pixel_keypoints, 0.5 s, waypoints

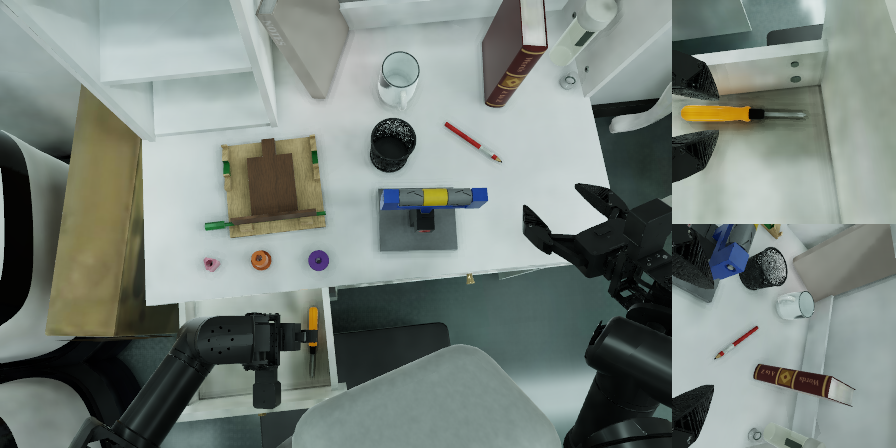R 354 -51 811, -30 -63 72, 93 -37 7, 92. L -73 256 1108, 29 20 93, -96 6 29, 29. Camera 1003, 0 -20 -98

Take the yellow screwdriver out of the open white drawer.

L454667532465666528481666530
